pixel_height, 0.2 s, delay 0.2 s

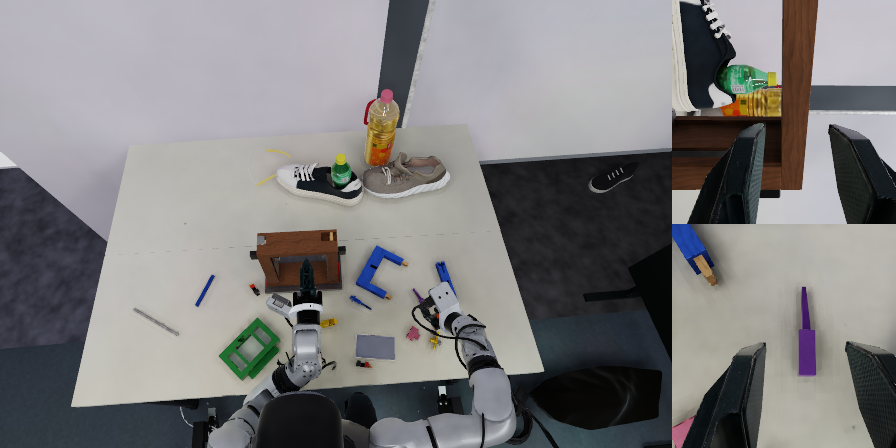R 242 974 291, -32 71 63, 88 -3 48, 40. L -60 817 328, -6 -2 100, 1 -100 -2, 32. Camera 1035, 0 88 47, 100 -1 0

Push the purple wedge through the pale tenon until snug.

R433310049499502504499 L307267218500500500501
